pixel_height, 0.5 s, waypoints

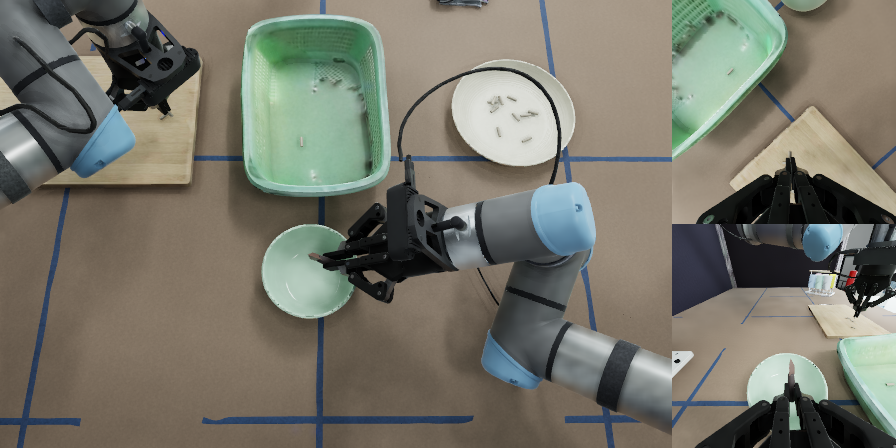R 5 717 212, -82 57 1, 1 0 100, 11. L -253 713 454, 1 100 -1, -68 0 -74, 4. Camera 796, 1 94 35, 100 -1 0

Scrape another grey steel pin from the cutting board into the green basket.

R334261079500500500489 L217192114488431465497
